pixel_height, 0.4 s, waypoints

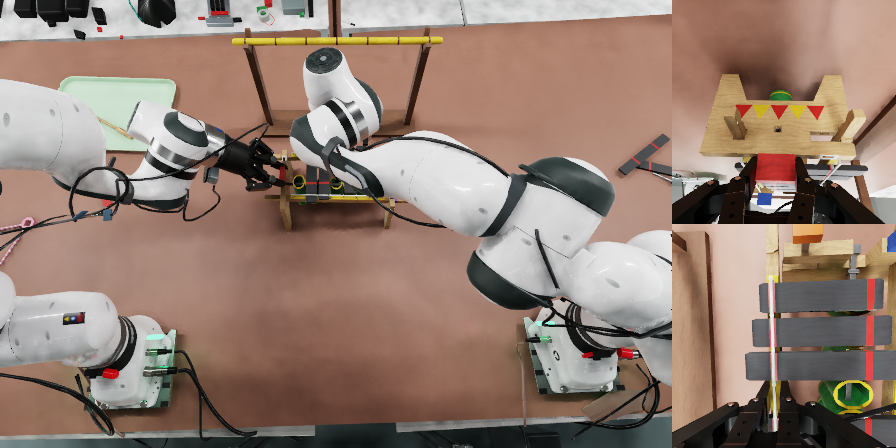R -14 920 545, 5 100 3, 0 3 -100, 13. L -153 890 469, 71 71 0, -1 0 100, 41. Camera 1039, -2 93 36, 100 2 0

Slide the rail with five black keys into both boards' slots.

R336157119501500501487 L281175149500500500460
